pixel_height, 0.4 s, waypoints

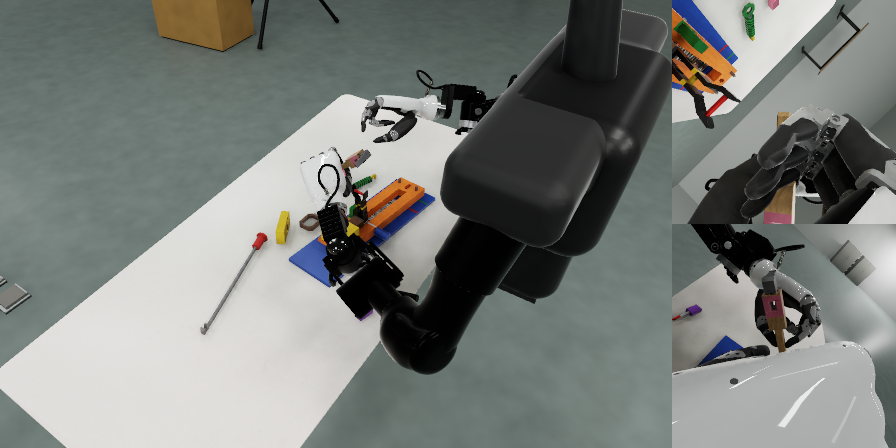R 70 590 980, -60 30 -74, -72 -59 35, 27, tips -36 123 221, -31 165 205, -40 120 158, -60 125 150, -80 130 142. L 16 638 940, 46 24 86, -53 -70 48, 9, tips 36 132 219, 33 158 206, 41 123 159, 61 128 151, 82 134 144. Camera 841, 0 65 76, 100 0 0

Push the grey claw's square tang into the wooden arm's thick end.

R369136250500500500507t500501500i500499500 L344165204481511524491t500500500i500500500
